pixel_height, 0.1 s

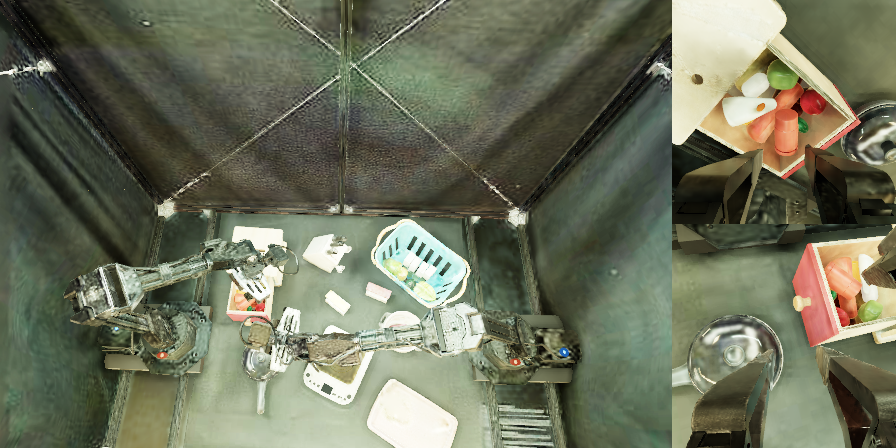R -176 1110 210, -64 71 28, 24 -16 96, 33. L -245 1123 324, -18 97 -17, 63 -2 -77, 34. Camera 1259, 0 90 43, 100 0 0

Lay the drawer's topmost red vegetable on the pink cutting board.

R262333162500501503501 L246294131499495501501
